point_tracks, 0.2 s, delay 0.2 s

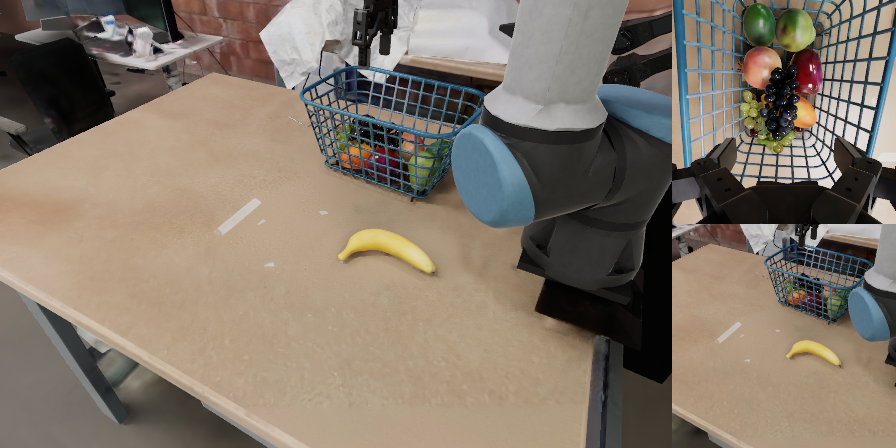R 75 -323 826, 1 78 62, -50 54 -68, 85. Camera 511, -1 -78 -63
0: (378.1, -11.5, 0.751)
1: (386.0, 50.8, 0.861)
2: (362.5, 65.8, 0.791)

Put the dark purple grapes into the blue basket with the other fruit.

0: (377.9, -18.2, 0.746)
1: (385.8, 45.1, 0.857)
2: (362.0, 60.1, 0.786)
